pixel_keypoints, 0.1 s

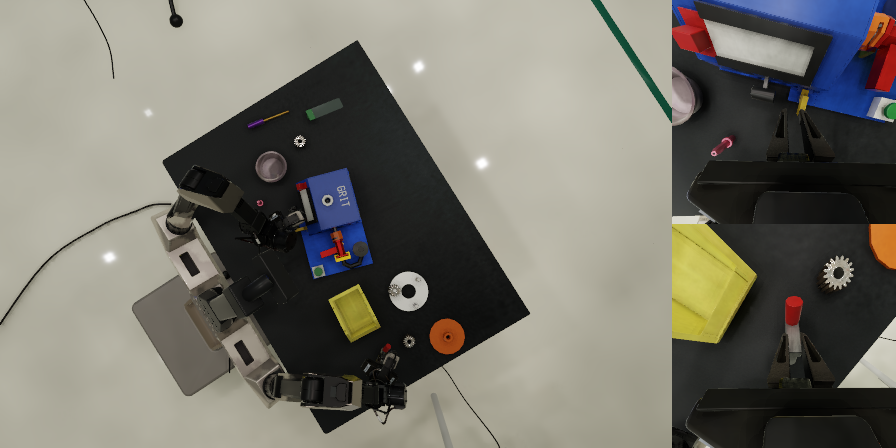R 158 459 1376, 23 -36 90, 88 48 -3, 18. L -145 3 1373, 44 -19 88, 46 89 -5, 20. Camera 1459, 0 -6 -100

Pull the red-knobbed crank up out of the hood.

R541735509543695509548700509 L438512500460507500456496500
